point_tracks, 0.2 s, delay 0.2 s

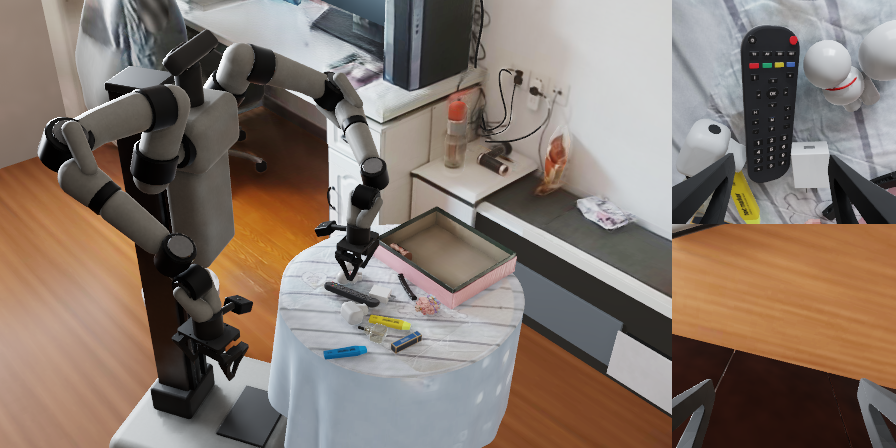R -238 271 1498, -1 82 57, 84 32 -44, 89. L 49 112 1895, -3 85 52, 49 -44 75, 60. Camera 1249, 0 -83 -56
0: (207.4, 317.8, 1.430)
1: (191.0, 353.8, 1.523)
2: (234.6, 376.4, 1.474)
10: (358.6, 228.2, 1.833)
11: (363.9, 262.2, 1.925)
12: (348.2, 278.2, 1.865)

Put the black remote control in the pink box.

0: (207.5, 317.9, 1.430)
1: (191.0, 353.7, 1.522)
2: (234.6, 376.4, 1.474)
10: (355.1, 232.4, 1.830)
11: (361.1, 266.4, 1.921)
12: (344.4, 282.1, 1.863)
